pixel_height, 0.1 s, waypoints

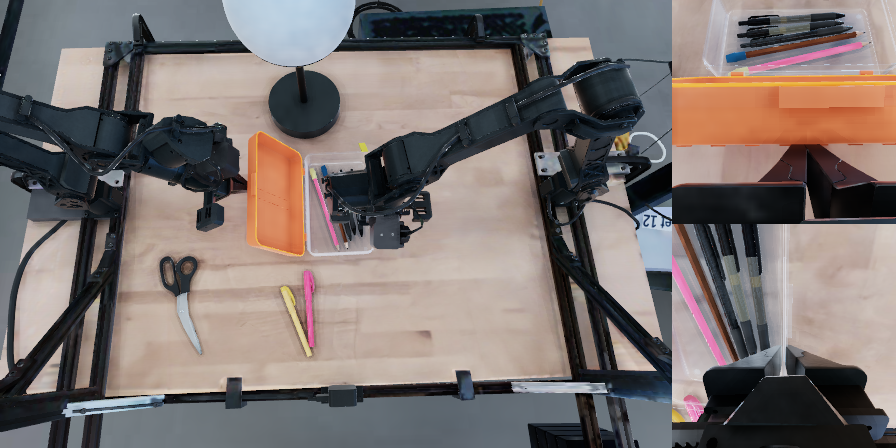R 76 775 255, -10 100 -1, 99 10 5, 2. L -153 706 290, 67 74 3, 5 -1 -100, 0. Camera 809, 1 95 30, 100 -1 0

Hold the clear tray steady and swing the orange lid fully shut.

R372219034501500500498 L286175149500500500500
